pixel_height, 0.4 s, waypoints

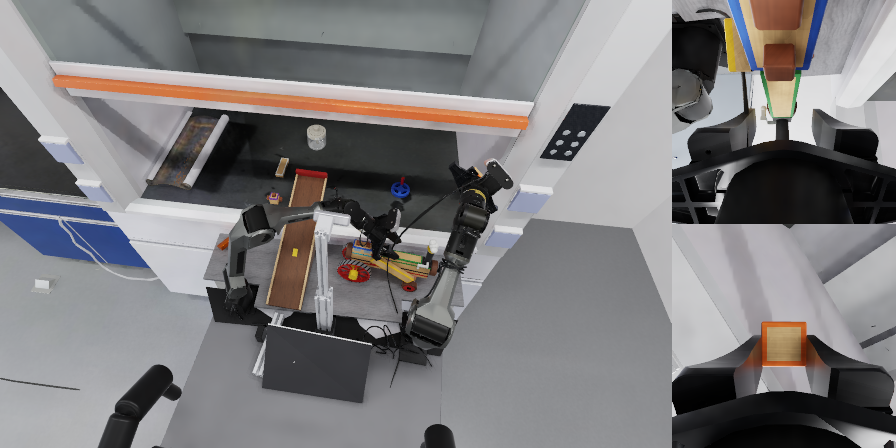R 371 719 667, 33 34 88, -71 -53 47, 31. L 193 986 607, 72 67 -19, 23 3 97, 55. Camera 1108, 1 82 58, 100 -1 0

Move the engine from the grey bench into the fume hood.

R475176389500500500485 L396254096499501503501
